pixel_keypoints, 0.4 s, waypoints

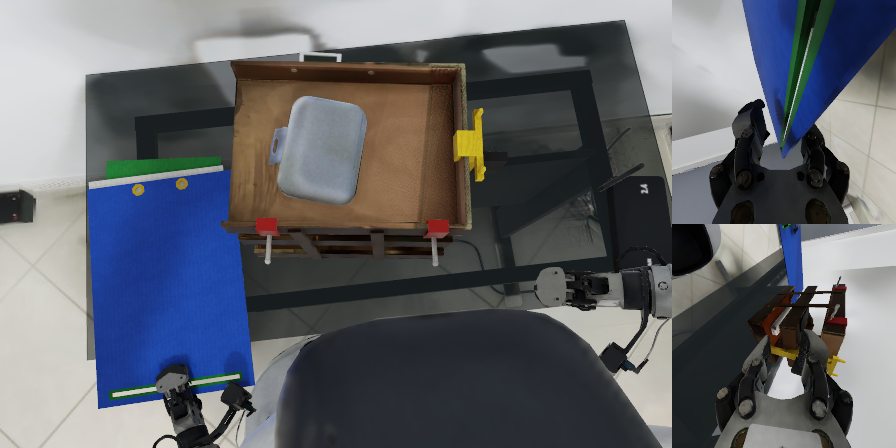R 325 107 827, -92 6 39, -39 -32 -86, 39. L -308 292 1009, -39 -79 48, 13 47 87, 43. Camera 1056, 0 -20 -98

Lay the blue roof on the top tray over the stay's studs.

R789599500704606502703593497 L358815500344727482340723519
